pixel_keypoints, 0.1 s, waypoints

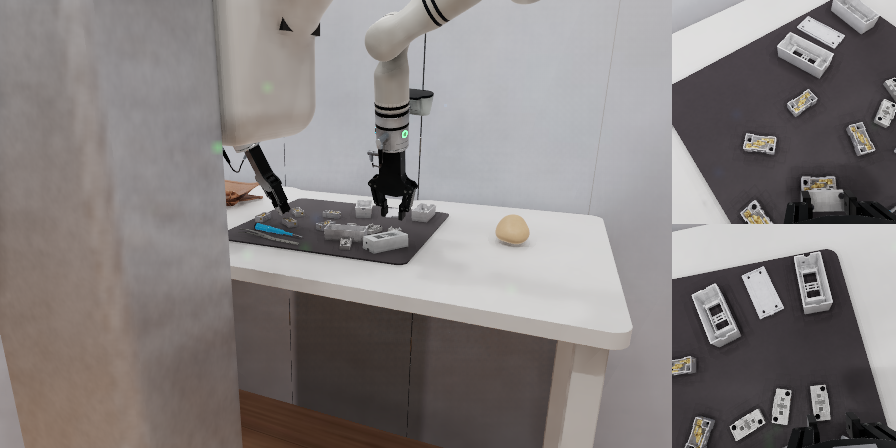R 109 -25 935, 8 83 54, 87 21 -45, 31. L -116 -42 1015, 38 81 44, 48 24 -85, 35. Camera 295, 0 -96 -28

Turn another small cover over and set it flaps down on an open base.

R548398501542480504569485501 L419397501449477504440469498
